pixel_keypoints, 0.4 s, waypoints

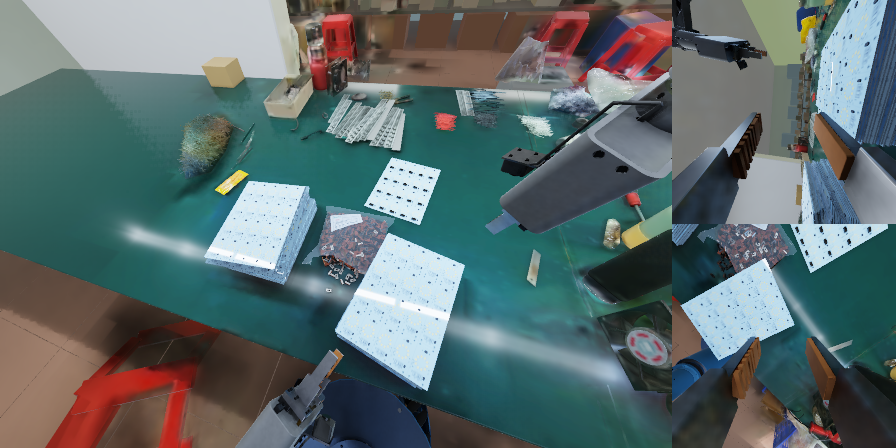R 225 -9 286, -3 44 90, 83 -49 26, 36. L -6 198 317, 63 -73 25, 19 45 87, 40. Base. Head 8 56. Camera 520, -8 -56 -82

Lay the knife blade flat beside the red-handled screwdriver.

R778387499656506498684473502 L438824499500701505490706493 B514503522 E500500
